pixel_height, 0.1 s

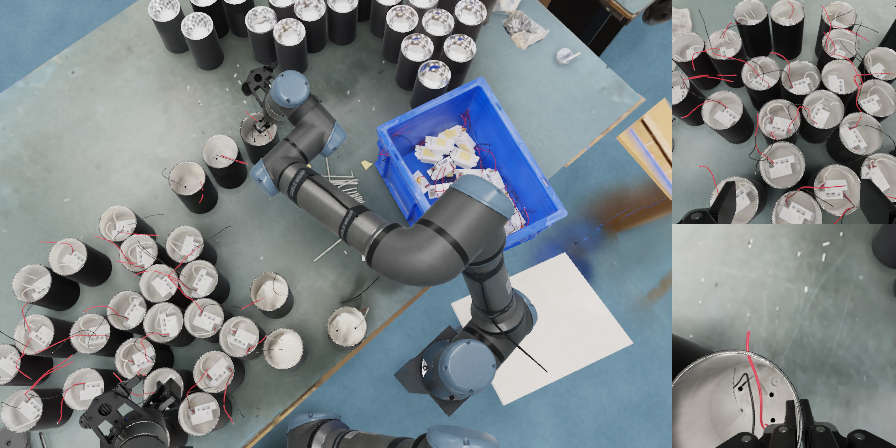R -167 1308 664, -24 94 25, 72 0 70, 7. L -349 1048 -27, -33 88 34, 74 2 67, 88. Camera 1482, 0 96 28, 100 0 0

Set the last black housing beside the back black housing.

R264113153500500500493
